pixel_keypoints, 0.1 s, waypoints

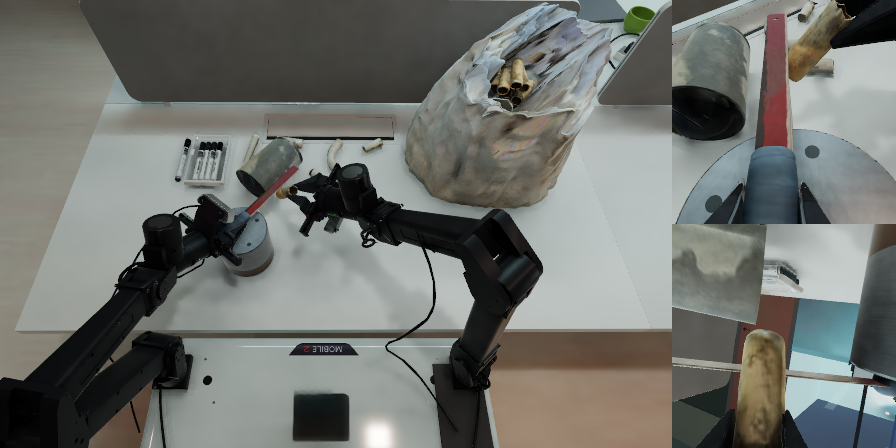R -93 -69 885, -82 -21 54, -43 84 -32, 22. L -213 -1 864, 54 -41 73, 79 55 -27, 26. Camera 879, 1 -51 -86

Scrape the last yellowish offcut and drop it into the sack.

R504465482461444477457455485 L359542504407511508401504501
